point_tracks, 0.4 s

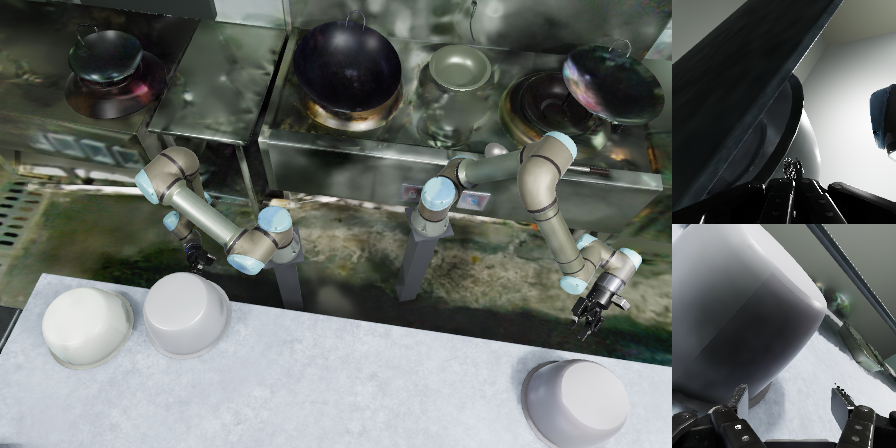R 796 356 1563, -60 80 -6, -69 -56 -46, 71. L -535 187 1846, 36 41 -83, 59 -80 -14, 0. Camera 1676, 0 -51 -86
0: (596.9, 302.3, 1.570)
1: (582.5, 337.6, 1.584)
2: (570.0, 325.3, 1.542)
10: (195.7, 257.2, 1.946)
11: (200.6, 269.7, 1.845)
12: (197.8, 273.7, 1.848)

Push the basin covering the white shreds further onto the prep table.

0: (597.0, 302.4, 1.570)
1: (582.4, 337.7, 1.584)
2: (570.1, 325.3, 1.542)
10: (199.0, 249.6, 1.917)
11: (205.2, 269.3, 1.833)
12: (201.5, 272.3, 1.837)
